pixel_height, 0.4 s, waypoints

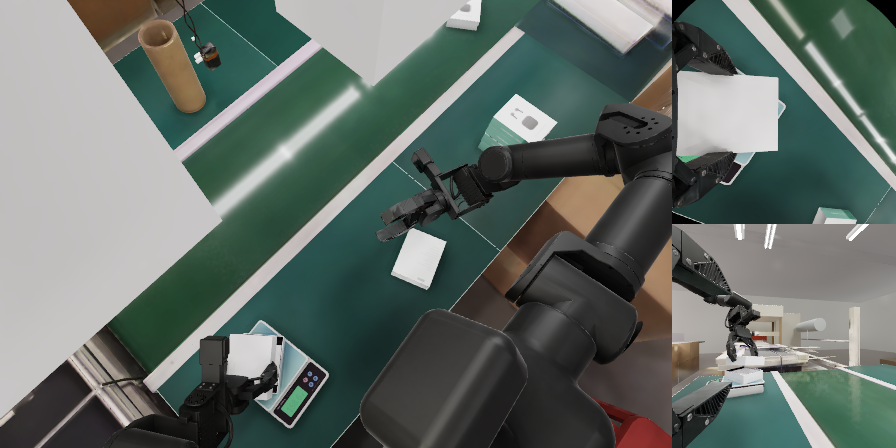R 79 876 300, -90 0 -44, 0 100 0, 108. L -181 977 36, 18 88 44, 98 -16 -7, 93. Camera 1075, 0 94 34, 100 0 0

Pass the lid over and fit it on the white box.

R373233200500500500500 L253364094500500500497
